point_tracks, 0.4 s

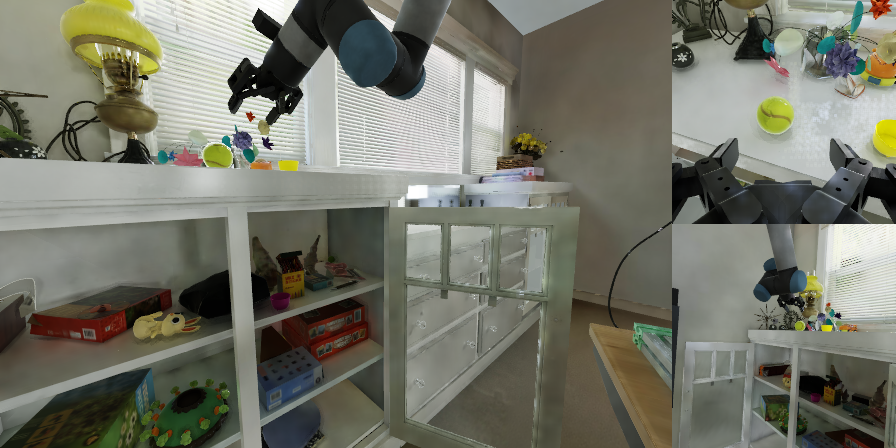R -178 -232 534, -68 51 52, 57 -8 82, 85. Camera -64, -2 -99 -11
0: (284.4, 67.5, 0.471)
1: (229.6, 107.6, 0.491)
2: (271.6, 121.4, 0.576)

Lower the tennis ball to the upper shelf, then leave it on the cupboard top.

0: (274.2, 84.9, 0.483)
1: (218.6, 120.1, 0.500)
2: (259.8, 131.0, 0.588)
